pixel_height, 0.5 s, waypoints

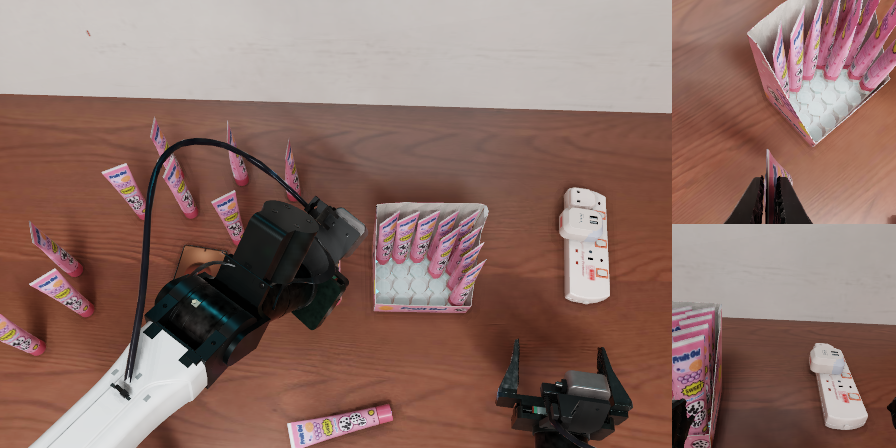R 270 682 157, 16 6 99, 98 -15 -15, 96. L -12 653 264, 45 74 51, 74 2 -68, 5. Camera 878, 0 90 44, 100 0 0

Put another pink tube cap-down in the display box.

R557355196500500500500 L382258237503522500495
